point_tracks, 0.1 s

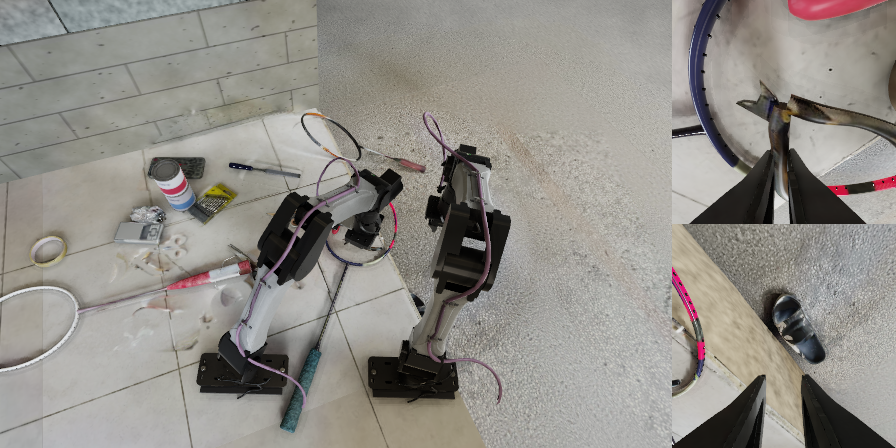R 264 14 1014, -2 52 85, 96 23 -12, 24. L 69 52 1057, -2 53 85, 45 -75 48, 8. Camera 970, 2 -51 -86
0: (452.6, 202.4, 0.912)
1: (431.4, 227.4, 1.017)
2: (448.5, 231.4, 1.011)
10: (366.0, 219.2, 0.955)
11: (364.3, 239.5, 1.064)
12: (359.8, 247.7, 1.050)

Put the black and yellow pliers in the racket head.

0: (452.7, 202.4, 0.912)
1: (431.5, 227.4, 1.017)
2: (448.4, 231.4, 1.011)
10: (364.7, 222.4, 0.966)
11: (362.7, 242.8, 1.073)
12: (359.6, 248.7, 1.064)
